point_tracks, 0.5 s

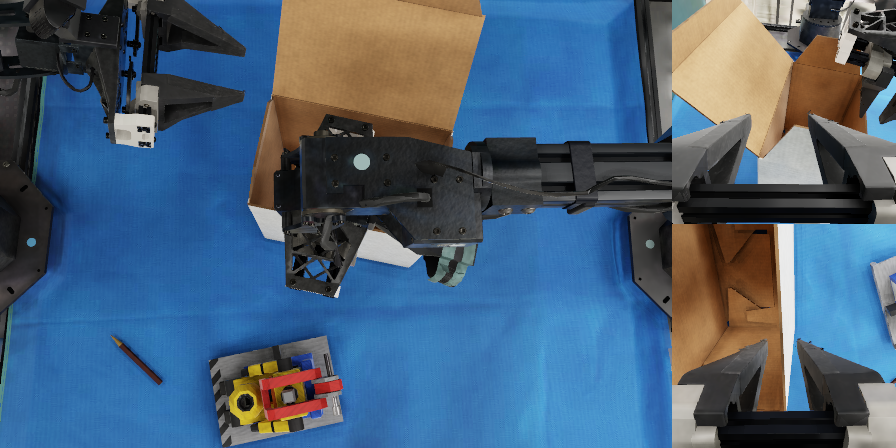R -5 -6 587, 2 13 99, -22 97 -12, 21. L -97 -141 544, 97 6 24, 1 96 -29, 42. Camera 789, 2 -20 -98
0: (326.3, 197.5, 0.468)
1: (335.5, 198.2, 0.590)
2: (326.2, 238.7, 0.585)
10: (89.3, 53.2, 0.515)
11: (228.4, 100.5, 0.535)
12: (230.9, 40.9, 0.553)

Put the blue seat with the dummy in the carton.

0: (372.3, 192.4, 0.442)
1: (357.5, 224.8, 0.560)
2: (346.5, 242.1, 0.554)
10: (81.4, 76.3, 0.483)
11: (220.5, 156.0, 0.509)
12: (233.8, 72.6, 0.535)
